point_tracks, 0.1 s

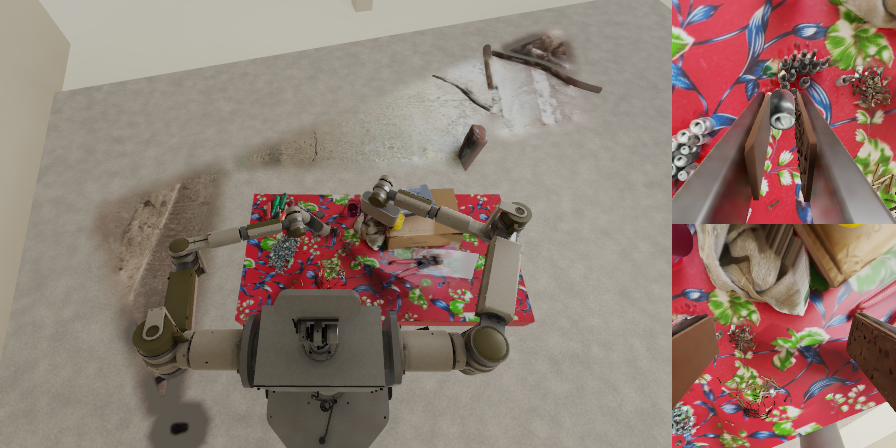R 160 4 1340, -1 47 88, 82 51 -26, 83. L -62 13 1416, 29 19 94, 76 55 -34, 15. Camera 1349, 1 -48 -88
0: (379.4, 209.9, 1.234)
1: (364.9, 218.7, 1.353)
2: (386.6, 231.5, 1.327)
10: (311.4, 221.5, 1.303)
11: (324.4, 229.2, 1.410)
12: (318.4, 224.8, 1.422)

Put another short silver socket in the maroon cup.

0: (379.5, 209.9, 1.234)
1: (364.8, 218.6, 1.353)
2: (386.7, 231.6, 1.327)
10: (322.5, 214.1, 1.326)
11: (334.9, 219.2, 1.435)
12: (331.5, 216.5, 1.441)
